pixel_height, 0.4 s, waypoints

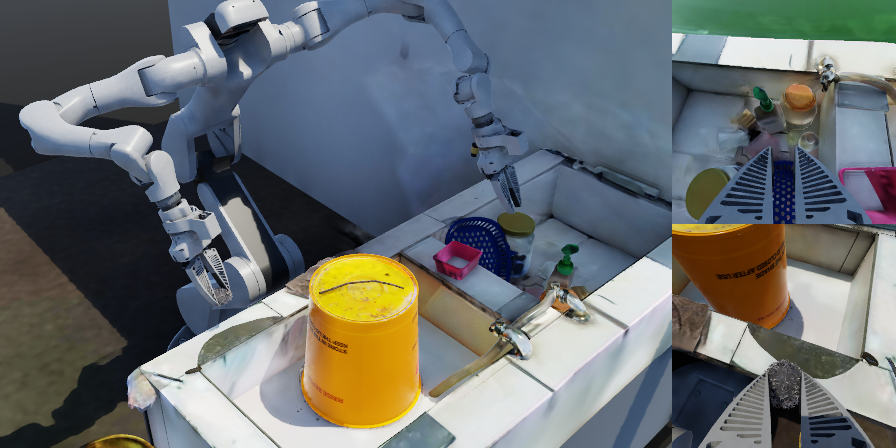R -280 1128 1360, 39 90 -21, -47 0 -88, 40. L 471 1069 1651, 38 89 -24, -64 6 -77, 27. Camera 1218, 0 56 83, 100 0 0

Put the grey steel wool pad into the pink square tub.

R275270095500490499481 L513205149500500500501
